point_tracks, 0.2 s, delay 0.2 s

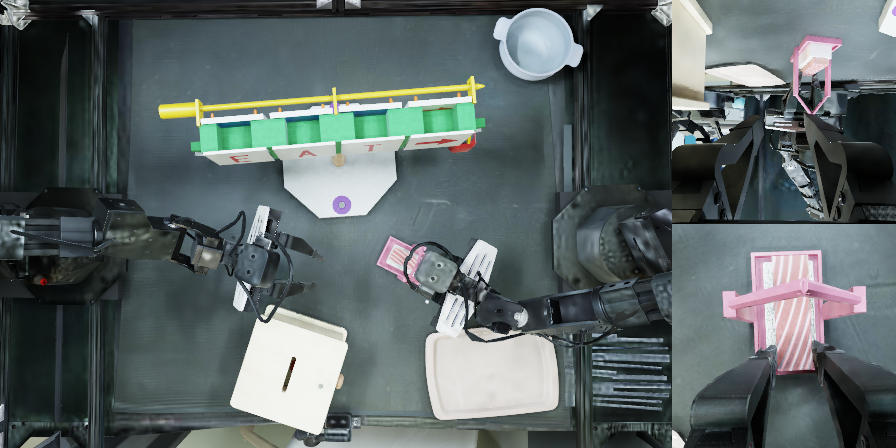R 156 79 815, -46 -21 86, 44 -90 1, 22. L -34 72 735, 88 25 41, 25 -97 5, 34. Camera 862, -1 -4 -100
0: (478.0, 294.6, 0.711)
1: (422.3, 281.9, 0.814)
2: (433.2, 259.5, 0.815)
10: (238.7, 253.1, 0.686)
11: (318.4, 253.7, 0.736)
12: (309.3, 288.0, 0.734)

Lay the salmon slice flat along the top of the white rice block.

0: (476.4, 294.7, 0.709)
1: (423.3, 276.3, 0.813)
2: (428.5, 265.7, 0.813)
10: (238.7, 253.1, 0.686)
11: (318.3, 253.8, 0.737)
12: (309.3, 287.9, 0.734)
